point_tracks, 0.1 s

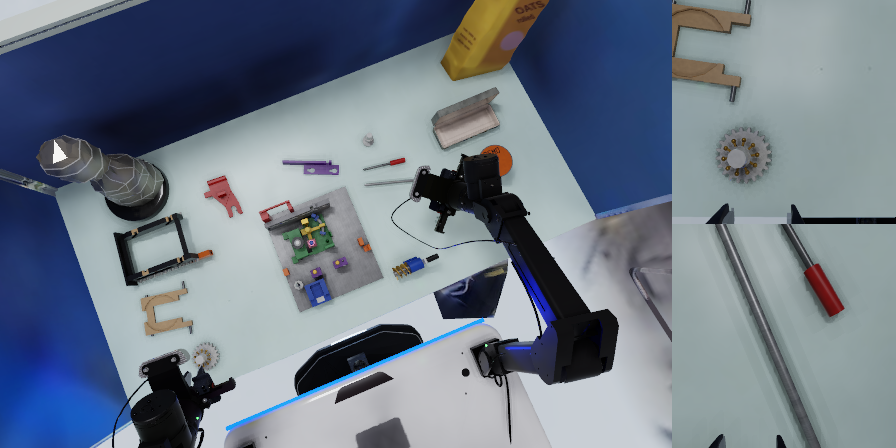R 219 -80 919, -37 -22 90, 33 -94 -9, 22. L -263 280 741, -16 -30 94, 93 -35 4, 26. Camera 968, 0 -15 -99
0: (465.5, 197.3, 0.811)
1: (427.8, 197.8, 0.921)
2: (434.1, 180.7, 0.917)
10: (181.0, 424.1, 0.628)
11: (206.2, 369.9, 0.742)
12: (183.0, 378.9, 0.740)

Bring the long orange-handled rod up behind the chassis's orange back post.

0: (479.9, 191.6, 0.818)
1: (439.8, 195.6, 0.927)
2: (443.5, 178.0, 0.923)
10: (181.1, 424.0, 0.628)
11: (206.2, 369.9, 0.742)
12: (183.0, 378.9, 0.740)
